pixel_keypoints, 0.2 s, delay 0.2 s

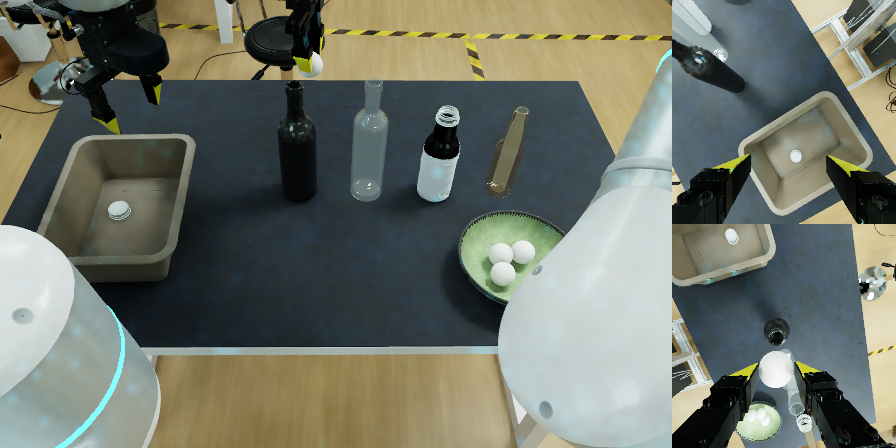R -40 -253 873, -1 66 75, 26 -72 64, 39. L -310 -167 853, -1 66 75, -50 65 -57, 81. Camera 789, 1 -66 -75

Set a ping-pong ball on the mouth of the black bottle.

R468145500466267502476240498 L275231500274365498322310501
